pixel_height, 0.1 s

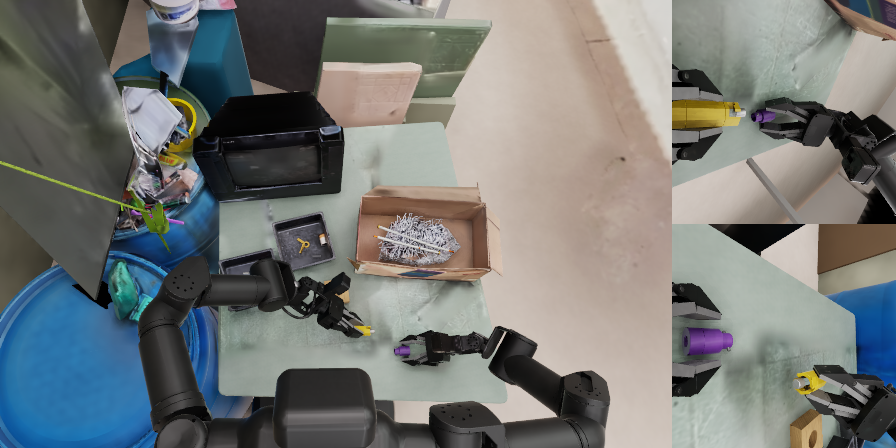R 228 1294 141, -82 58 -4, -5 0 100, 41. L 85 1248 198, 78 48 -40, -13 -50 -85, 26. Camera 1314, 2 92 38, 100 -2 0

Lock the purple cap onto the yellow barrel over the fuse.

R406351020500500500496 L357329066500500500474
